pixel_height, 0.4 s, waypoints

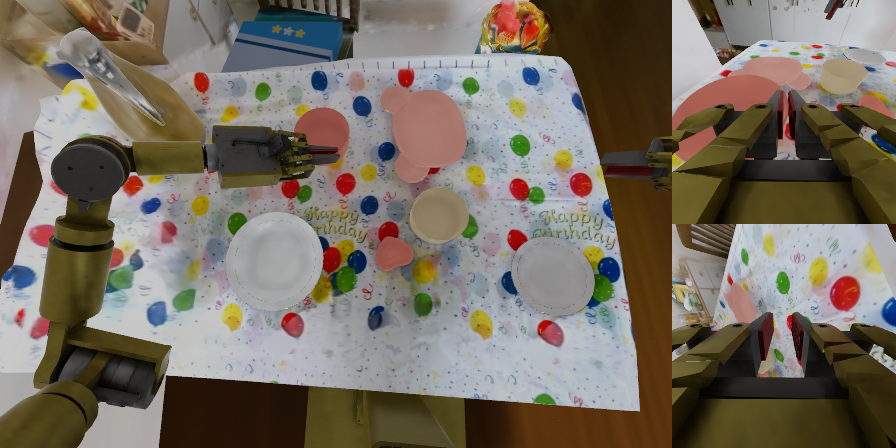R 438 493 219, -56 74 36, 63 67 -39, 20. L -46 514 263, 85 47 23, 26 0 -97, 5. Camera 621, -6 97 24, 100 7 0

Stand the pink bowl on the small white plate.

R615166126500499500502 L373157165501520500495
